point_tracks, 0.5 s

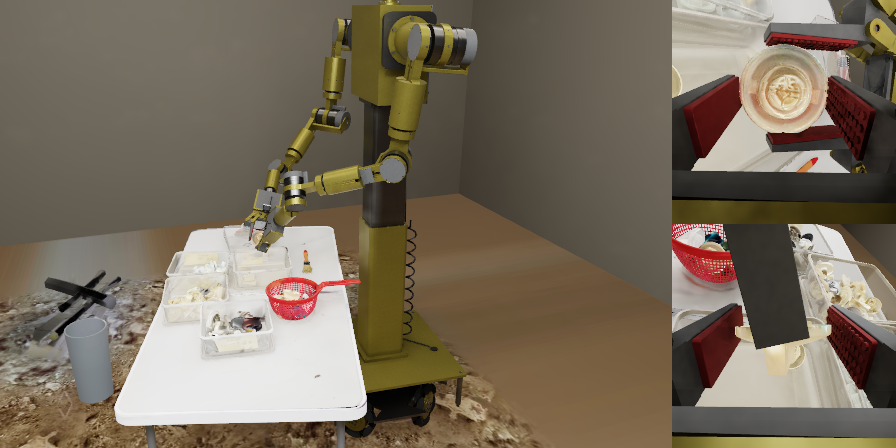R -257 49 2005, -9 77 -64, -97 -21 -11, 58. L -254 49 2001, -40 30 87, 15 -91 39, 58. Base. Camera 884, 0 -94 -34
0: (265.9, 211.9, 2.081)
1: (271.3, 240.9, 2.009)
2: (248.7, 236.2, 2.000)
10: (271.8, 228.0, 1.898)
11: (263.3, 228.0, 2.017)
12: (258.6, 249.1, 1.986)
base: (0.000, 0.000, 0.000)

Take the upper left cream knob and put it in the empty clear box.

0: (265.9, 211.8, 2.081)
1: (270.7, 240.7, 2.009)
2: (249.4, 236.3, 2.001)
10: (271.6, 227.1, 1.897)
11: (263.4, 225.0, 2.019)
12: (257.9, 250.2, 1.983)
base: (0.000, 0.000, -0.001)
